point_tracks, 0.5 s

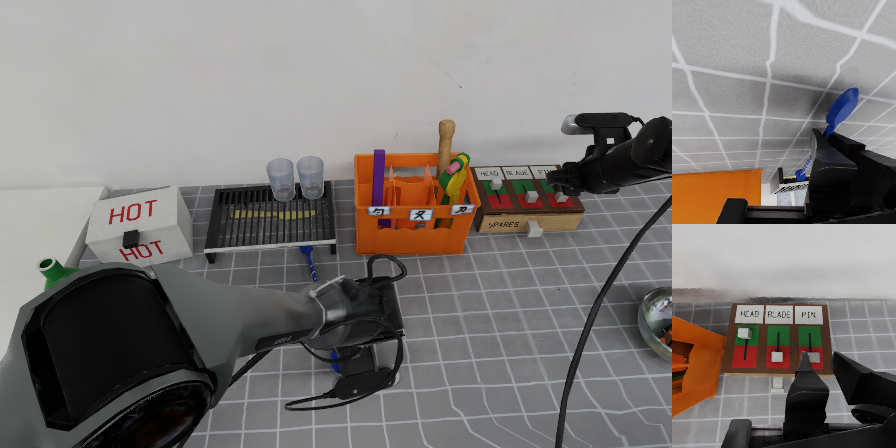R 407 -68 696, 2 11 99, 100 -2 -2, 34. L -10 165 620, -23 32 92, -96 11 -27, 6. Camera 589, -3 -66 -75
0: (618.1, 166.8, 0.577)
1: (555.6, 184.9, 0.697)
2: (587.0, 184.2, 0.696)
10: (350.0, 323.9, 0.509)
11: (321.5, 332.8, 0.616)
12: (337.9, 329.8, 0.623)

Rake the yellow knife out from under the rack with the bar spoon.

10: (335.7, 281.6, 0.544)
11: (311.5, 297.5, 0.650)
12: (323.4, 295.6, 0.656)
